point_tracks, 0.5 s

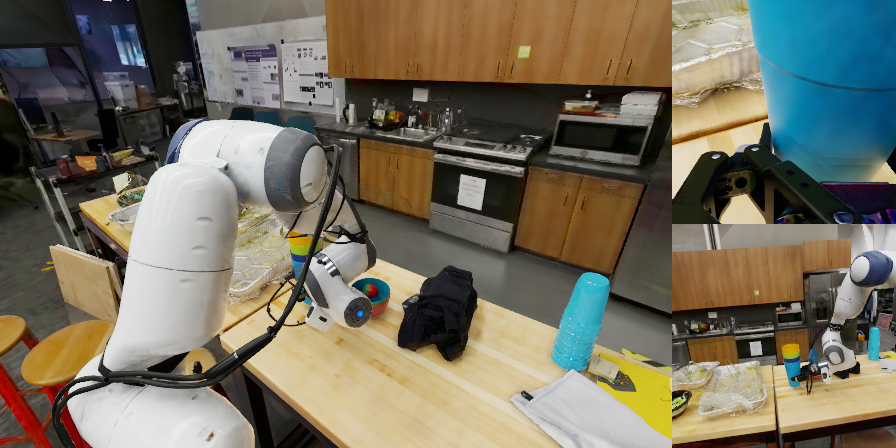R -76 178 1063, -36 -3 93, 91 -23 35, 77. Camera 706, -6 -89 -45
0: (324.1, 291.6, 0.951)
1: (295.5, 287.9, 1.046)
2: (325.7, 278.5, 1.080)

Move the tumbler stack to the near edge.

0: (298.4, 309.1, 0.900)
1: (264.8, 309.2, 0.971)
2: (281.2, 298.8, 1.007)
